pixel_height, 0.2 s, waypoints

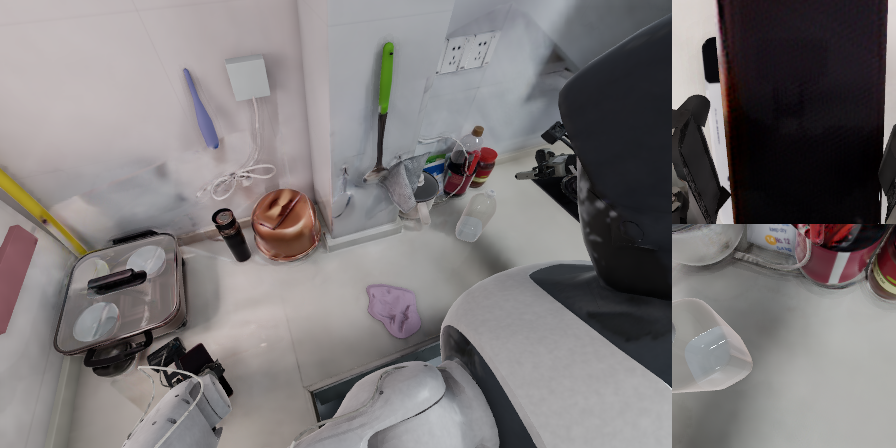R 577 583 671, -55 58 60, 74 1 67, 121. L -337 779 129, -39 84 36, 74 5 67, 79. Camera 1071, 0 79 61, 100 1 0

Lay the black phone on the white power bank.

L198385275500496500459
